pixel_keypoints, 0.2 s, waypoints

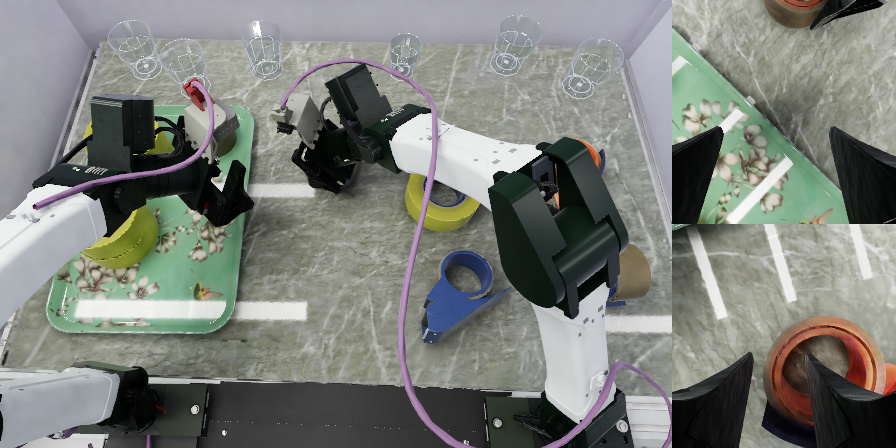R -36 -93 789, -67 9 74, 30 -87 38, 42. L -165 -61 697, 61 -19 77, 69 61 -39, 86. Camera 731, -2 -40 -92

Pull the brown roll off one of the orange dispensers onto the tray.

R532362425474403438491357440 L347430570434450530408384529
